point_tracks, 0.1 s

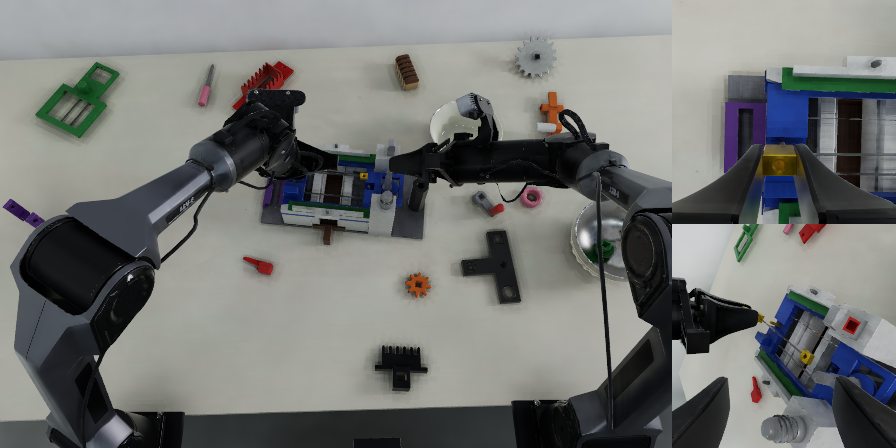R 108 -89 771, -85 -4 52, 53 -6 85, 60. L -75 -93 826, 5 6 100, 99 8 -6, 18. Camera 830, -2 -40 -92
0: (490.0, 162.0, 0.708)
1: (397.4, 163.0, 0.737)
2: (419.3, 165.2, 0.805)
10: (276.4, 150.7, 0.707)
11: (300.9, 166.8, 0.825)
12: (277.4, 165.0, 0.827)

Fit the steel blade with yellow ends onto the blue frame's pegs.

0: (490.0, 162.0, 0.708)
1: (397.4, 162.9, 0.737)
2: (419.4, 165.3, 0.805)
10: (277.4, 151.8, 0.709)
11: (296.4, 167.3, 0.828)
12: (284.1, 166.2, 0.829)
